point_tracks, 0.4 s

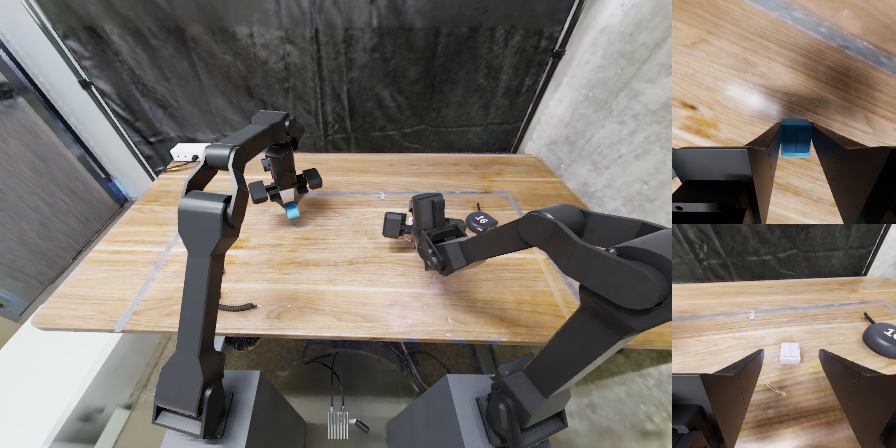R 220 -10 669, 16 -31 94, 98 11 -13, 63. L -134 -58 712, -4 61 79, 92 -28 27, 28. Camera 545, -1 -69 -72
0: (425.7, 236.1, 0.556)
1: (402.1, 218.7, 0.675)
2: (433.9, 222.2, 0.663)
10: (284.0, 171.2, 0.617)
11: (297.1, 201.6, 0.719)
12: (280.9, 205.9, 0.706)

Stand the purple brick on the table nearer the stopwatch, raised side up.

0: (425.2, 233.6, 0.561)
1: (402.0, 217.6, 0.680)
2: (433.6, 221.1, 0.668)
10: (284.2, 171.0, 0.617)
11: (295.4, 201.8, 0.717)
12: (283.1, 205.2, 0.708)
